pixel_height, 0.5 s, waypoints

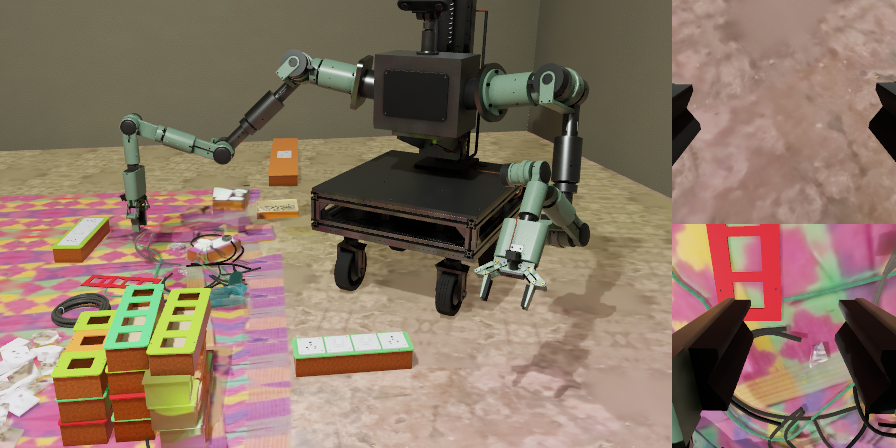R -657 757 2068, 0 100 0, 15 0 99, 42. L 354 639 1253, -35 70 -62, -86 2 52, 75. Base. Camera 948, 0 34 94, 100 0 0

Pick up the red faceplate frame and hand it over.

R140225191500500500501 L503304309500500500500 B519484506
